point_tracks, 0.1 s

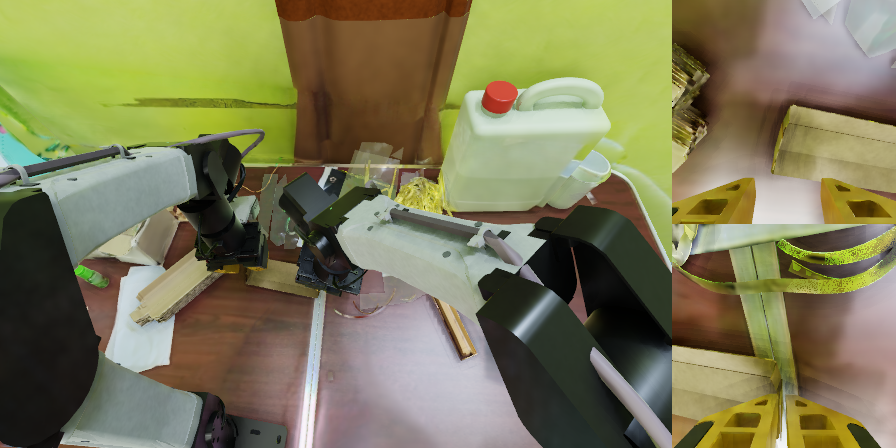R -23 102 587, -18 45 88, 96 28 5, 3. L -156 71 583, 10 57 82, 99 -8 -7, 32. Camera 575, -7 -50 -87
0: (335.3, 257.5, 0.482)
1: (316.8, 280.7, 0.586)
2: (329.2, 284.2, 0.588)
10: (219.0, 226.2, 0.485)
11: (260.4, 264.0, 0.581)
12: (231.1, 266.2, 0.585)

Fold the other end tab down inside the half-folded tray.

0: (335.4, 257.6, 0.482)
1: (317.5, 281.0, 0.586)
2: (328.6, 284.1, 0.587)
10: (218.6, 220.1, 0.487)
11: (267.5, 252.4, 0.586)
12: (233.0, 268.6, 0.579)
